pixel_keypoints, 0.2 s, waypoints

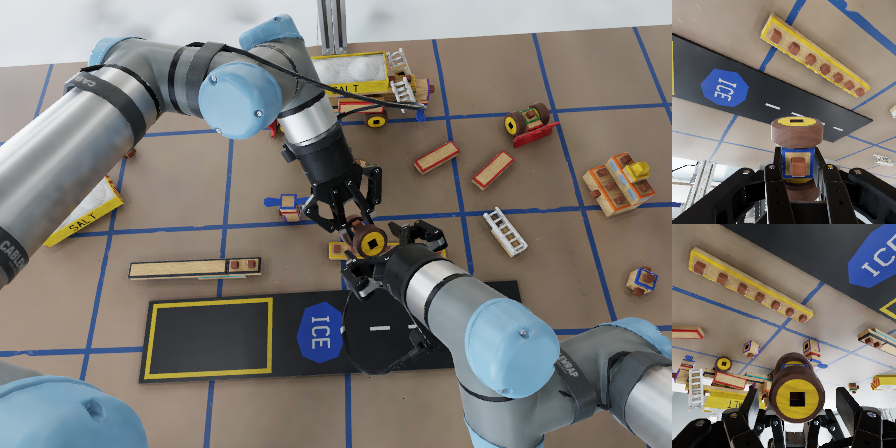R 54 28 656, -35 -28 89, -84 52 -16, 75. L 39 13 683, 40 80 45, 84 -51 16, 32. Camera 807, -6 -39 -92

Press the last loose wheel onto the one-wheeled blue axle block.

R583581472566509477515558477 L494415500530508496519517504
